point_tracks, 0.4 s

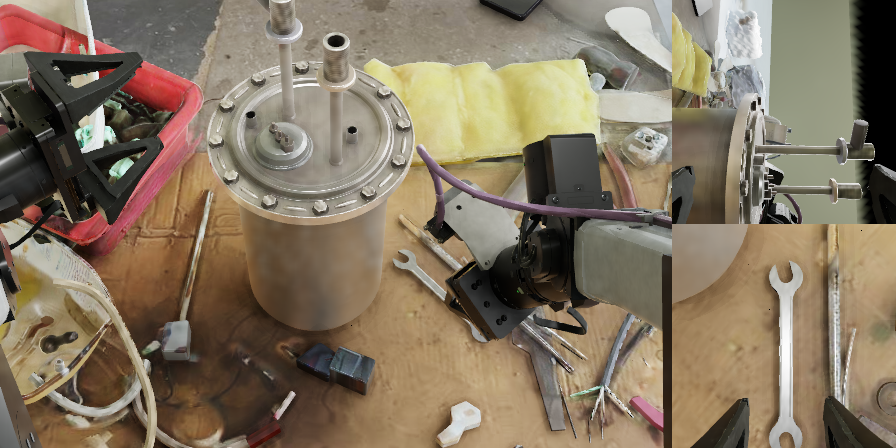R 132 65 857, -34 20 92, 74 -54 39, 38. L -161 -92 703, 79 -50 36, -1 -61 -80, 89. Camera 784, 0 -59 -81
0: (537.2, 272.9, 0.746)
1: (449.6, 307.7, 0.845)
2: (489.9, 273.9, 0.868)
10: (-1.2, 180.6, 0.660)
11: (123.0, 58.4, 0.660)
12: (149.4, 154.5, 0.747)

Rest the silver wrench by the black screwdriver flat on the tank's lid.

0: (532.3, 291.7, 0.767)
1: (449.6, 324.2, 0.867)
2: (489.5, 293.0, 0.888)
10: (-1.3, 180.6, 0.660)
11: (122.8, 58.1, 0.660)
12: (149.4, 154.9, 0.747)
